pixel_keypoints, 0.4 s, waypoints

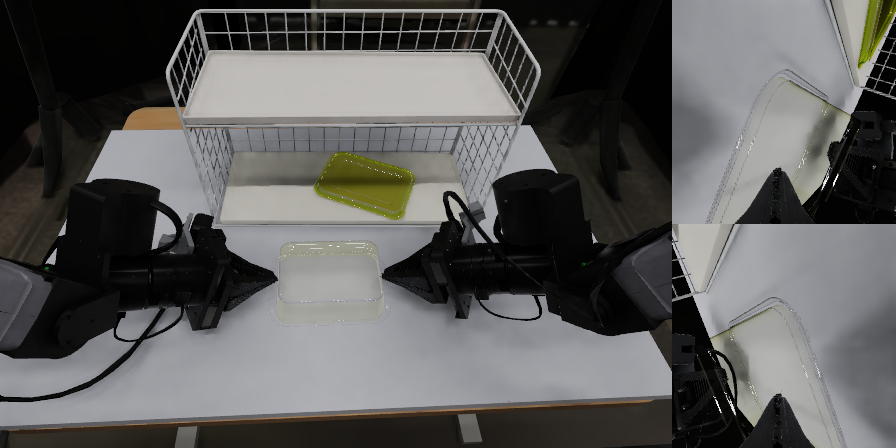R 72 64 501, -82 11 56, 41 79 45, 0. L -88 67 490, 76 5 64, 40 -82 -41, 0. Camera 464, 2 -63 -78

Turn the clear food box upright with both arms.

R660552466551536424555553443 L325571467437542426432559447
